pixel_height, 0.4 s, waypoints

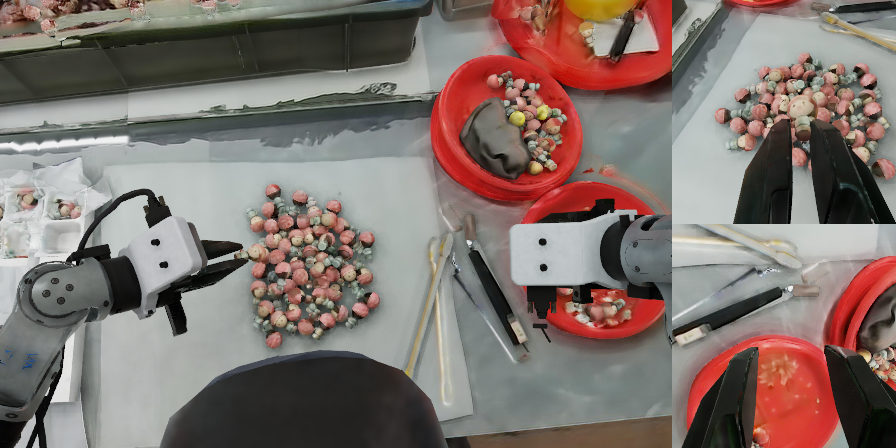R 201 545 144, -29 92 26, -1 -27 96, 35. L -101 564 141, 78 52 35, 37 7 -93, 9. Camera 675, 0 95 30, 100 0 0

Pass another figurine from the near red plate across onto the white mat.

R574267094484506491501 L191271071491490503491
